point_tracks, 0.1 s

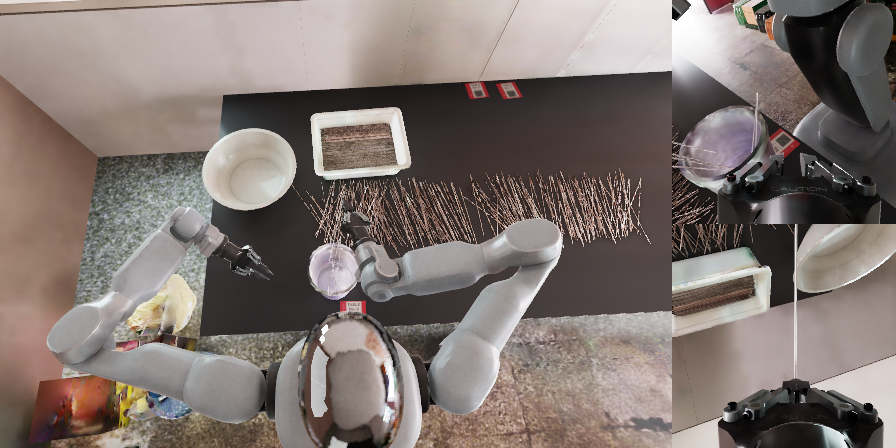R 24 -71 1036, -30 -73 61, -93 7 -37, 1. L -213 163 1079, 70 55 46, -61 79 -2, 19. Camera 1389, -1 -37 -93
0: (357.6, 229.9, 0.963)
1: (347.2, 200.5, 1.040)
2: (340.9, 200.8, 1.032)
10: (237.0, 256.2, 1.024)
11: (264.7, 280.5, 1.079)
12: (272.4, 270.6, 1.080)

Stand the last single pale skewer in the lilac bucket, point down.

0: (354.8, 242.5, 0.980)
1: (343.0, 210.5, 1.047)
2: (337.0, 211.6, 1.040)
10: (237.0, 256.3, 1.024)
11: (264.6, 280.5, 1.079)
12: (272.4, 270.5, 1.080)
